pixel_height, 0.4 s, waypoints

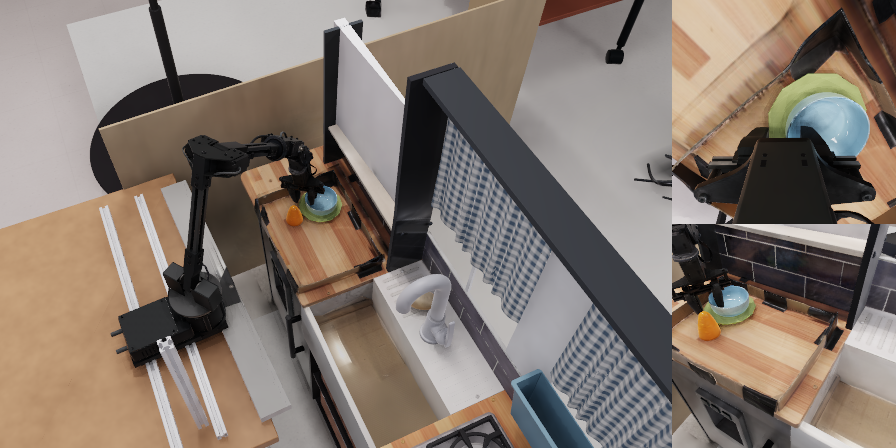R -73 1148 919, 10 99 -4, 96 -10 -27, 29. Camera 1175, 0 80 59, 100 0 0

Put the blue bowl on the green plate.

R300183095501501500527
